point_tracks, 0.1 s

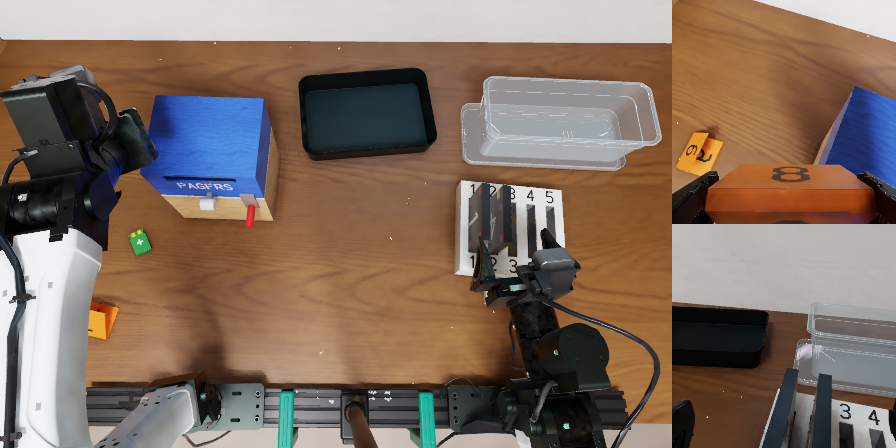R 262 25 630, -9 -91 40, 99 -11 -2, 91. L -310 -123 588, -29 -44 85, 92 -37 12, 66. Camera 786, 0 -32 -95
0: (534.8, 322.4, 0.582)
1: (474.9, 245.2, 0.631)
2: (549.9, 237.0, 0.629)
10: (94.9, 163.0, 0.486)
11: (142.1, 124.8, 0.593)
12: (81.1, 145.9, 0.583)

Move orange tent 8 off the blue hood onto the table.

0: (534.9, 322.4, 0.582)
1: (474.9, 245.2, 0.631)
2: (549.9, 237.0, 0.629)
10: (74.7, 172.4, 0.482)
11: (120.0, 132.1, 0.588)
12: (62.2, 154.5, 0.577)
